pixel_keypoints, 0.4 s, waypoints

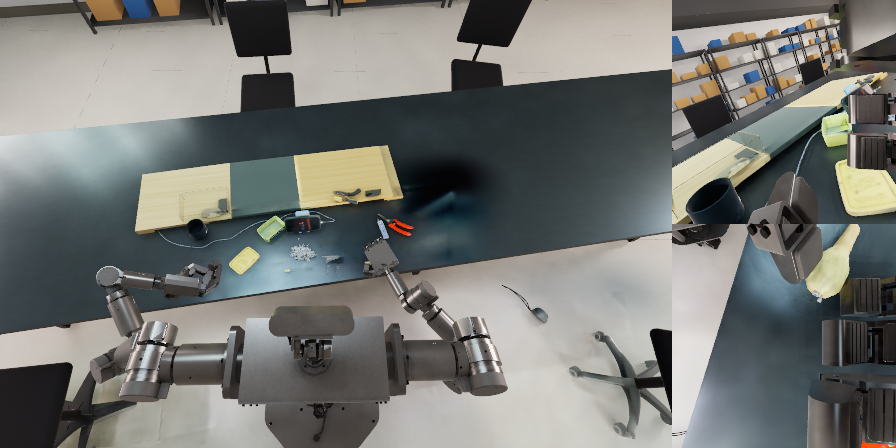R 163 155 1403, 7 43 90, -10 90 -42, 14, tips -59 -74 130, -63 -103 127, -32 -96 100, -5 -90 64. L -489 153 1235, -2 -66 75, 100 -3 1, 37, tips -58 86 126, -61 128 121, -39 155 127, -11 105 32. Camera 1317, 2 -47 -88

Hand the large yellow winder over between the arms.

R520521455517539453517546455t500500500i500500500m500500500r500500500 L358602500377562500358563500t500501499i500500500m500500500
